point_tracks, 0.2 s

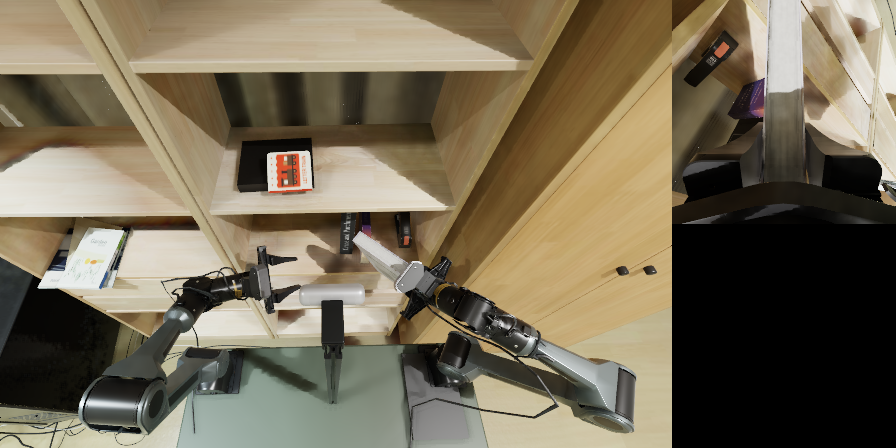R 180 136 772, -31 -11 94, -63 77 -12, 30. L -107 125 793, 88 -14 45, -12 -99 -7, 65. Camera 917, 1 -56 -83
0: (439.7, 294.8, 0.659)
1: (415.4, 271.2, 0.775)
2: (403.1, 287.3, 0.769)
10: (245.7, 284.2, 0.738)
11: (291.5, 256.8, 0.790)
12: (295.9, 290.0, 0.796)

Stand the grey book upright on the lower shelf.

0: (429.2, 291.5, 0.651)
1: (397.9, 270.9, 0.762)
2: (391.8, 284.7, 0.757)
10: (246.0, 277.8, 0.736)
11: (293.5, 252.8, 0.783)
12: (296.3, 285.9, 0.790)
